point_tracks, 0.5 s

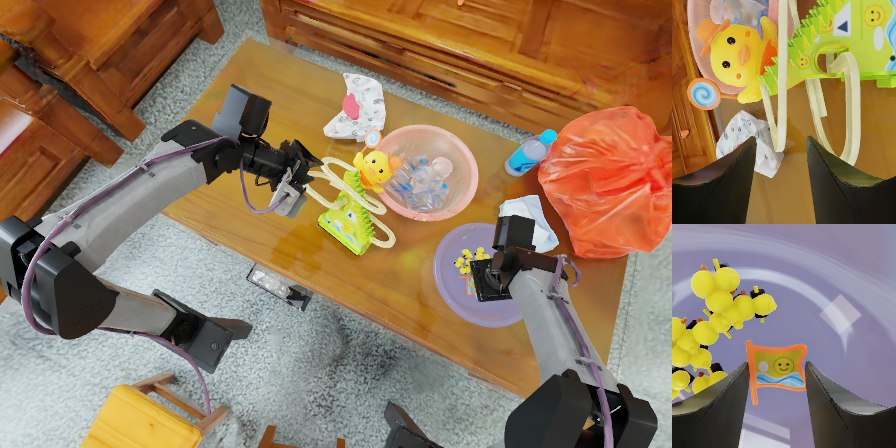R 340 141 742, 35 28 89, 7 94 -33, 41. L -44 -109 644, 81 23 54, -52 71 47, 37. Camera 986, 0 -32 -95
0: (482.5, 276.5, 0.634)
1: (476.1, 270.6, 0.752)
2: (481.6, 296.3, 0.732)
10: (260.1, 150.3, 0.579)
11: (307.9, 182.1, 0.658)
12: (321.5, 160.2, 0.631)

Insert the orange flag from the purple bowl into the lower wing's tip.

0: (482.5, 276.5, 0.634)
1: (476.4, 271.9, 0.750)
2: (481.4, 294.9, 0.733)
10: (263.2, 150.4, 0.582)
11: (310.5, 182.3, 0.660)
12: (324.1, 160.8, 0.633)
